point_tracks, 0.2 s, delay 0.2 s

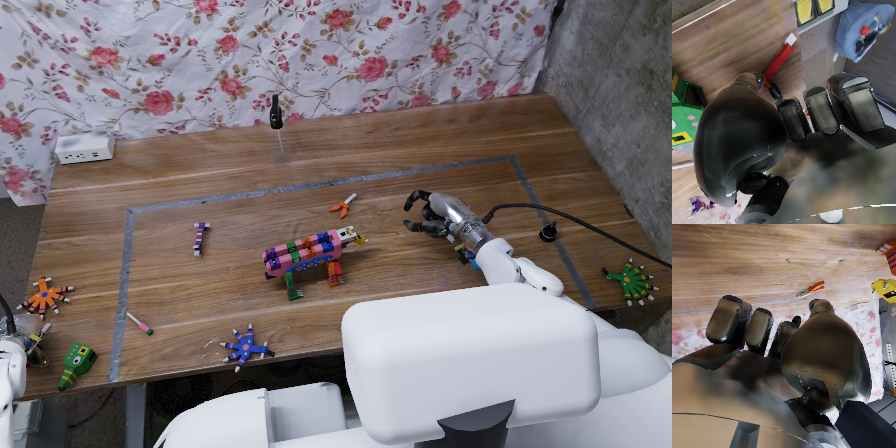R 163 -18 1239, -78 16 61, -16 89 -43, 23, tips 2 -155 238, 3 -187 239, 9 -149 145, 31 -152 139, 49 -153 126. L -616 275 1123, -10 67 73, -63 -62 47, 8, tips -28 162 221, -28 180 219, -17 158 128, 3 162 122, 21 171 111. Camera 1060, 0 -62 -78
0: (454.1, 206.8, 1.166)
1: (407.7, 207.8, 1.249)
2: (405.8, 224.3, 1.230)
3: (0.002, -0.155, 0.238)
4: (0.003, -0.187, 0.239)
5: (0.009, -0.149, 0.145)
6: (0.031, -0.152, 0.139)
7: (0.049, -0.153, 0.126)
10: (22.4, 325.0, 1.035)
11: (38.6, 350.9, 1.129)
12: (43.5, 360.6, 1.116)
13: (-0.028, 0.162, 0.221)
14: (-0.028, 0.180, 0.219)
15: (-0.017, 0.158, 0.128)
16: (0.003, 0.162, 0.122)
17: (0.021, 0.171, 0.111)

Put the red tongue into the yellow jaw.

0: (453.1, 209.7, 1.166)
1: (407.4, 209.4, 1.250)
2: (404.9, 225.2, 1.233)
10: (22.6, 325.0, 1.035)
11: (39.4, 352.2, 1.128)
12: (42.9, 359.2, 1.118)
